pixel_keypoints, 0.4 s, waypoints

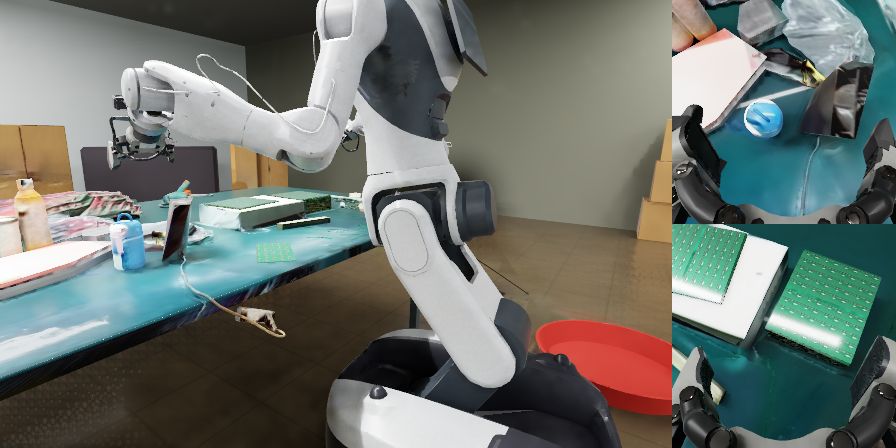R -67 -293 1609, -79 50 35, 29 -20 94, 121. L -465 -148 929, -48 44 76, 80 -14 59, 121. Camera 316, 0 -98 -21

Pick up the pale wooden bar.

R504370489478402480486400484 L327349496352406489289409488
